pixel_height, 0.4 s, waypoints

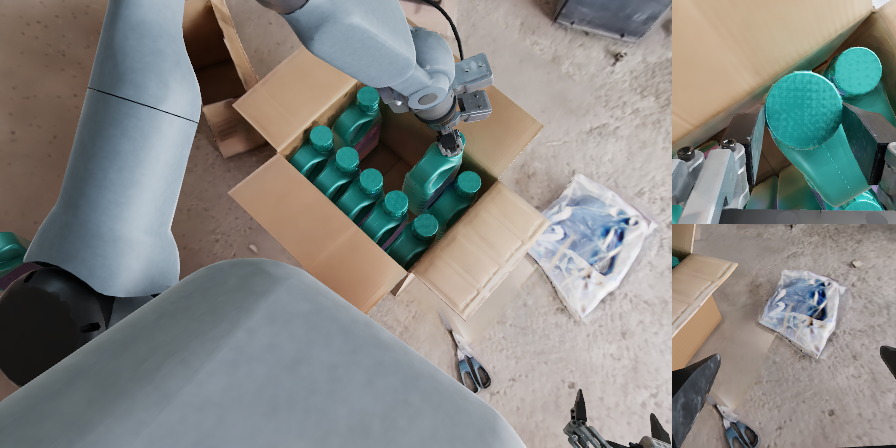R 400 798 -20, 28 58 77, 94 -2 -33, 101. L 213 884 431, 35 93 9, 23 1 -97, 47. Camera 1184, 0 96 30, 100 0 0

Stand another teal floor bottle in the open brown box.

L446159232500500500487
